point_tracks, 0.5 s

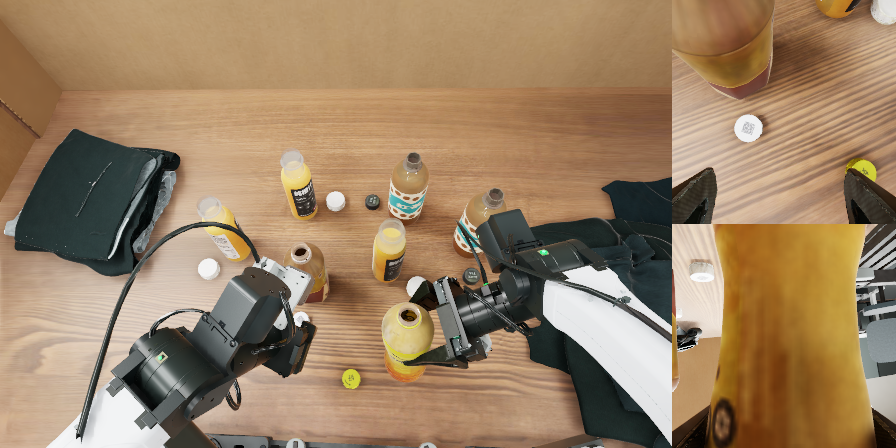R 99 158 581, -81 43 41, 15 82 -56, 64. L -63 147 616, 35 2 94, 88 34 -34, 62. Camera 752, -6 -44 -89
0: (490.1, 307.7, 0.532)
1: (400.2, 309.5, 0.604)
2: (415.1, 368.1, 0.557)
10: (248.3, 344.0, 0.504)
11: (317.1, 335.5, 0.602)
12: (270.0, 312.3, 0.630)

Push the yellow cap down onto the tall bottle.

0: (551.4, 338.3, 0.515)
1: (451.1, 334.7, 0.580)
2: (465.0, 386.0, 0.549)
10: (291.5, 359.8, 0.517)
11: (343.1, 371.4, 0.615)
12: (303.0, 334.7, 0.644)
